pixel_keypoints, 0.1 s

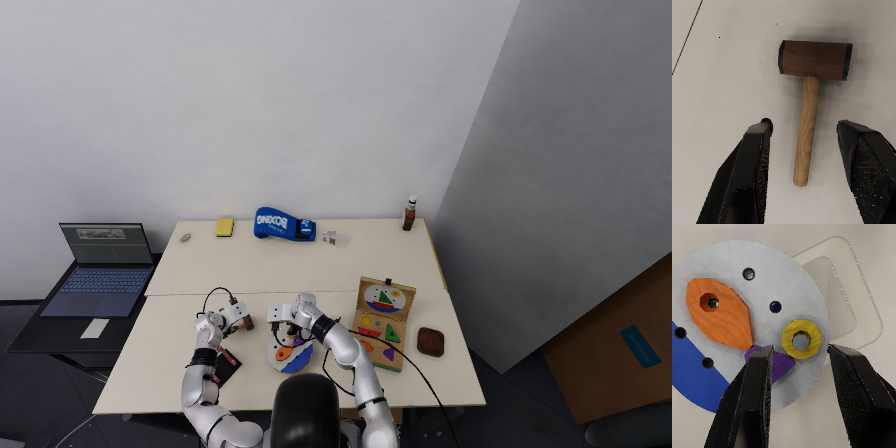R -145 333 918, -36 65 67, -7 -74 67, 31. L -352 339 985, 10 30 95, 56 77 -31, 36. Camera 1023, 0 -69 -73

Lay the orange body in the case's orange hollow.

R461635482454678478451648487 L381648500403660498394635502
